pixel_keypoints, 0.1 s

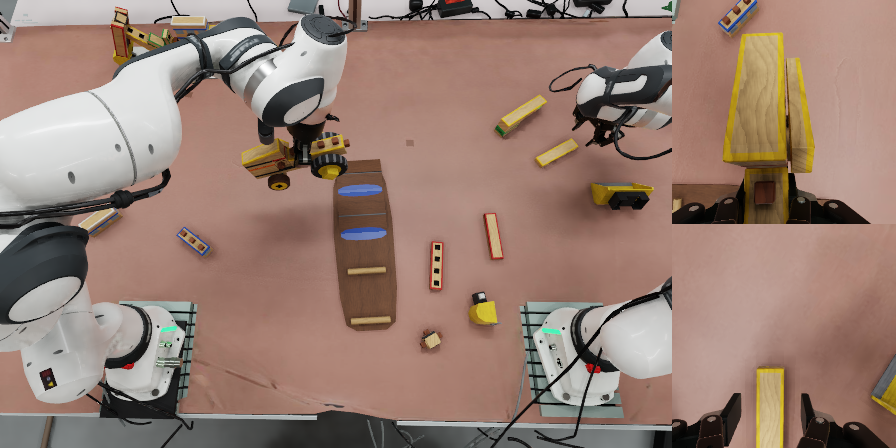R 673 -242 1095, 7 29 95, 47 83 -29, 53. L -85 -151 905, -20 39 90, -10 -92 37, 32. Camera 1057, -3 -31 -95

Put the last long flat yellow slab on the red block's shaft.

R766330503733355501748382503 L469352500463395493463406507
